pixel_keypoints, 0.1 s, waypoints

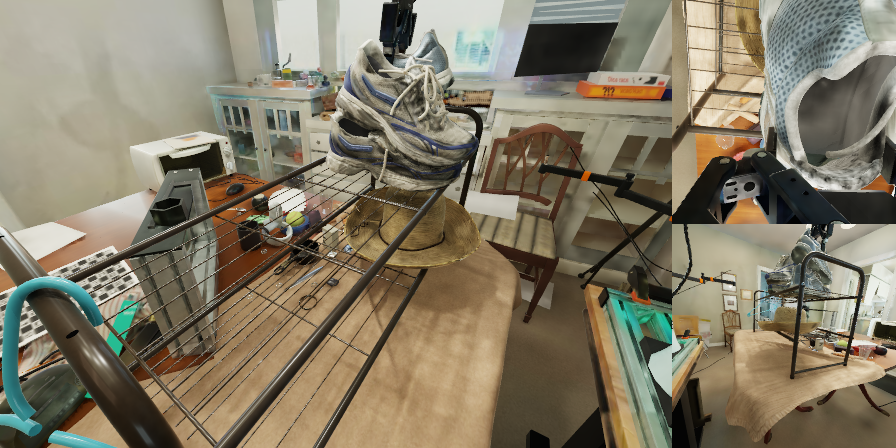R 120 -333 589, -8 85 52, -47 43 -77, 69. Camera 532, -2 -85 -52

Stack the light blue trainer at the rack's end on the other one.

R566164506559270480551270533
